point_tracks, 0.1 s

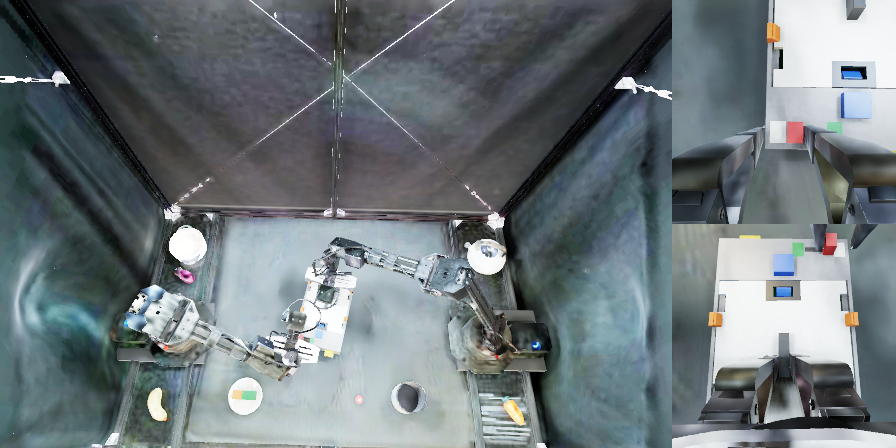R -28 239 1201, -14 81 57, -97 -22 7, 10. L -114 341 1148, 9 -7 99, 98 19 -8, 29. Camera 1251, 2 -45 -89
0: (332.3, 272.1, 1.132)
1: (331.8, 301.4, 1.200)
2: (322.6, 299.2, 1.202)
10: (289.3, 354.2, 1.029)
11: (305.8, 339.6, 1.146)
12: (290.0, 336.1, 1.150)

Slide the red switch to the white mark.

0: (332.3, 272.1, 1.133)
1: (330.3, 301.0, 1.201)
2: (324.1, 299.5, 1.202)
10: (288.1, 354.4, 1.025)
11: (305.0, 339.8, 1.142)
12: (289.2, 336.2, 1.146)
